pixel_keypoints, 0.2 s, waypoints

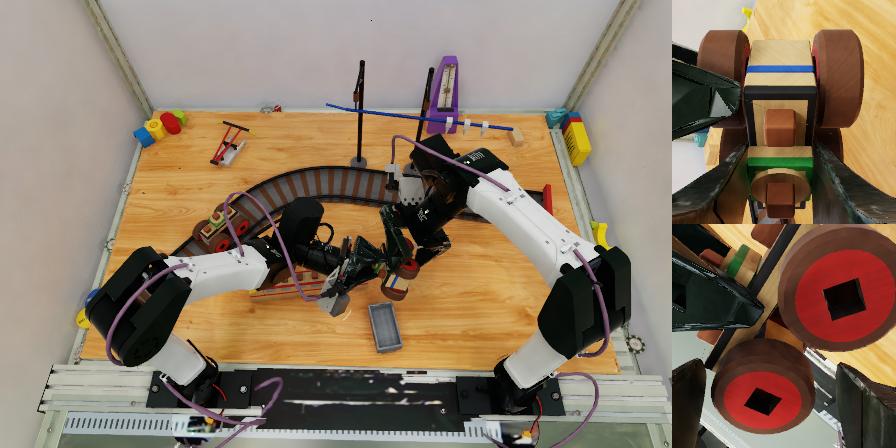R 127 73 864, -49 54 69, 79 -7 61, 70. L 88 83 883, 94 33 6, -31 78 54, 31. Camera 953, -2 -51 -86

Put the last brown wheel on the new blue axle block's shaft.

R608509504548563501583555505 L485536507539579504547556514
